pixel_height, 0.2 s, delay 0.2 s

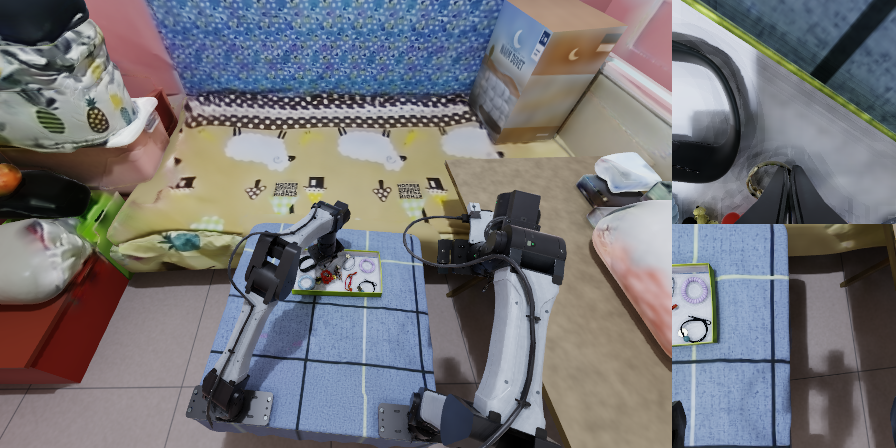R 289 542 344, 5 87 49, 100 -1 -8, 98. L -17 853 521, -3 100 -4, 83 5 56, 4. Camera 869, 2 78 63, 100 -2 0

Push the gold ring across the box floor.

R463260328500500500500 L327262016501510499496
